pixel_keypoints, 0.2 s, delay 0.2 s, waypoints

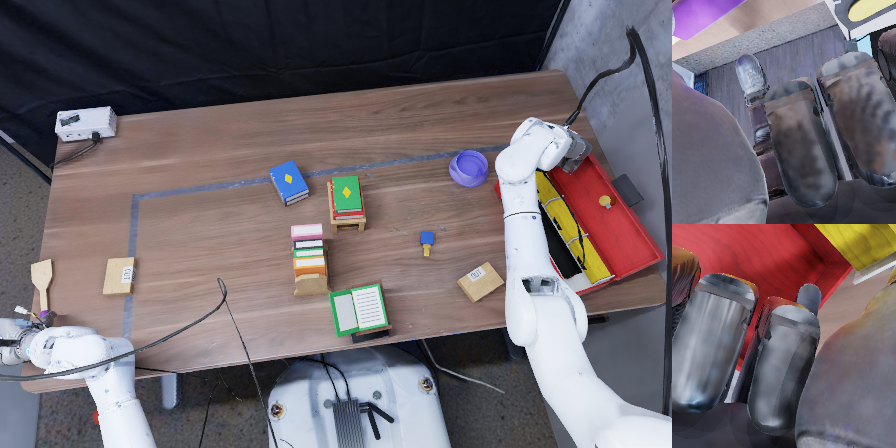R 499 -142 1100, 3 50 86, -94 30 -14, 54, tips -57 -134 241, -55 -199 241, -25 -147 137, -3 -149 134, 15 -155 126. L -662 218 1012, -10 19 98, -94 29 -15, 40, tips -74 142 228, -76 194 229, -35 153 129, -16 156 127, 5 164 120. Camera 1038, 0 -44 -90

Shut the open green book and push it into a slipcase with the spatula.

R720373517716414516687428515t500500500 L181652523197655520227641520
